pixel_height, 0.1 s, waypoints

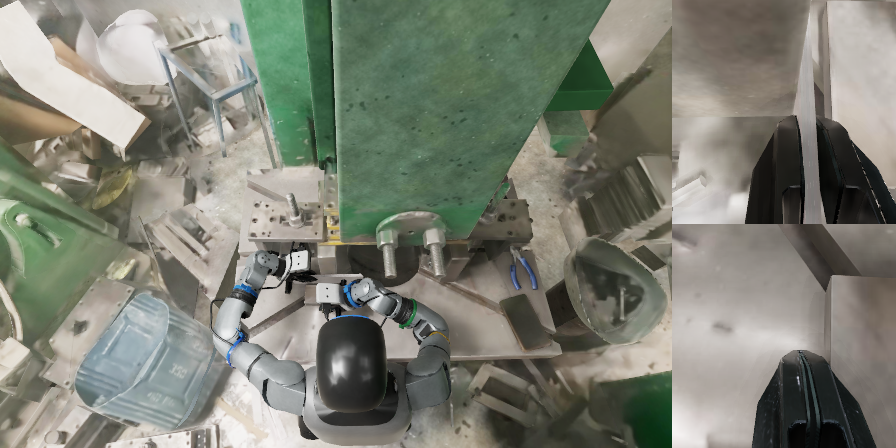R -62 1035 304, -72 70 -6, -5 3 100, 0. L -85 1015 386, 76 65 1, 2 -1 -100, 7. Camera 1053, -2 88 48, 100 2 0

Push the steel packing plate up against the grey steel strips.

R324304016502503498500 L314277039500500499493
